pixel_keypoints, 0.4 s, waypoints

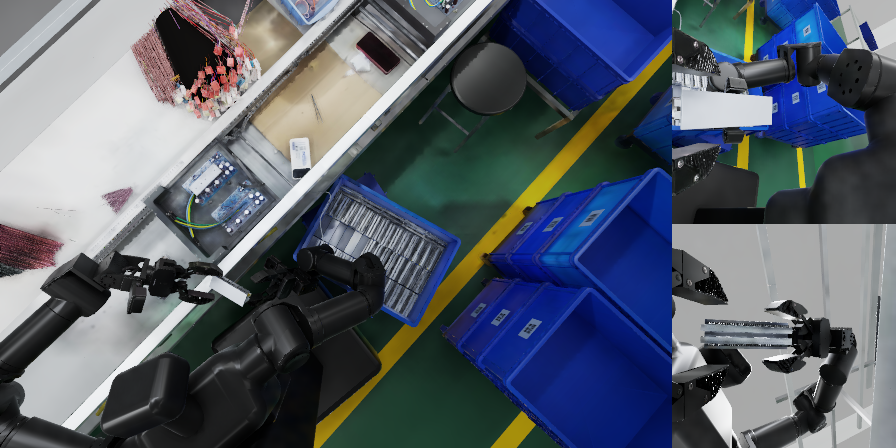R -245 187 958, -56 -2 -83, -42 87 26, 36. L -319 166 915, 85 23 46, -38 89 25, 38. Camera 1828, 0 -9 -100

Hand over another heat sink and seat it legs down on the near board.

R443590500418584499409612501 L333581495380597490382587501
